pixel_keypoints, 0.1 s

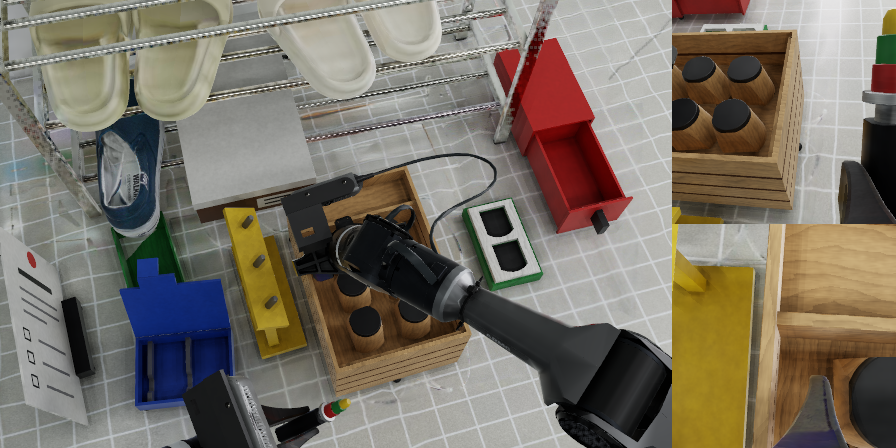R 7 28 961, -16 0 99, 93 -32 15, 54. L -37 206 755, 75 -15 65, 40 88 -26, 16. Camera 997, 0 -44 -90

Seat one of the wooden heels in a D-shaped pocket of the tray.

R523536507478546506533518506 L363858500468813503461786497
